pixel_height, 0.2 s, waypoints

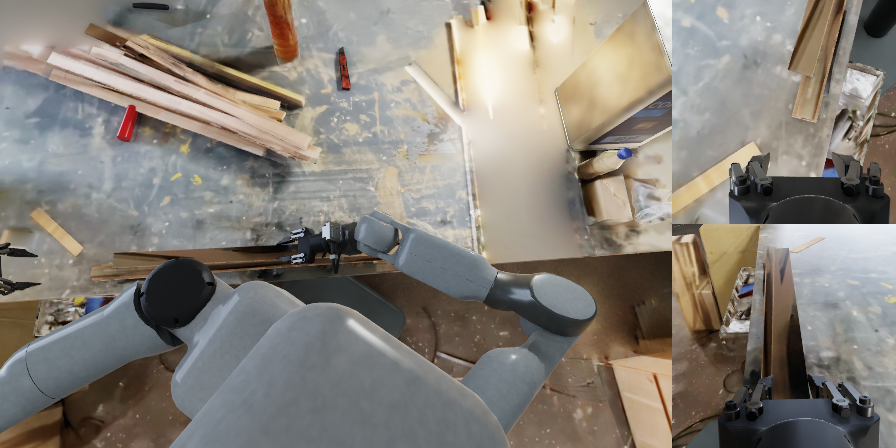R -154 896 159, -80 60 -4, -4 1 100, 40. L -732 811 98, 20 98 7, 33 0 -94, 72. Camera 972, 0 97 25, 100 0 0

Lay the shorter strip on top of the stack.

R277253077501499501460 L035270161500500500501
